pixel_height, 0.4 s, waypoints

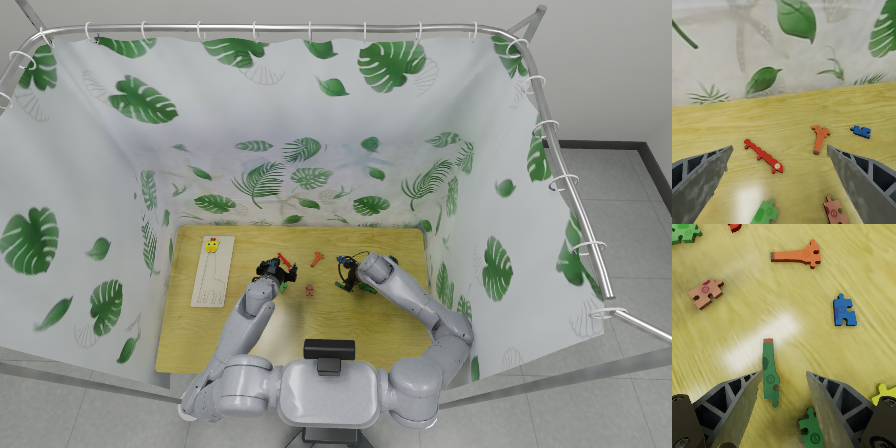R 53 1335 523, -34 91 23, 58 1 81, 35. L -189 1225 536, 16 61 77, 98 -1 -20, 78. Camera 1407, 0 87 50, 100 0 0

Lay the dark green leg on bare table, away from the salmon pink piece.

R343284030493485487499
